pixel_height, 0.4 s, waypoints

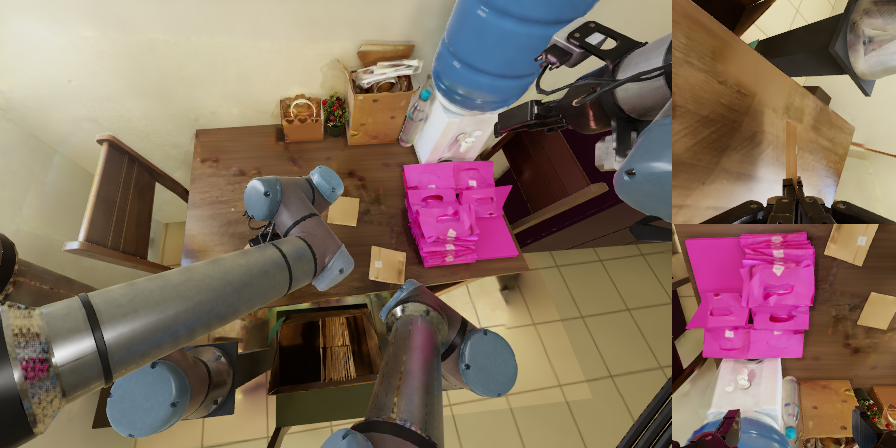R 333 326 331, -2 87 49, -100 2 -8, 88. L -188 669 205, -61 75 -26, -62 -65 -44, 2. Camera 769, 3 91 41, 100 -3 0

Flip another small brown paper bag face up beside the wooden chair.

R521129443500500500501 L233218098510418485498
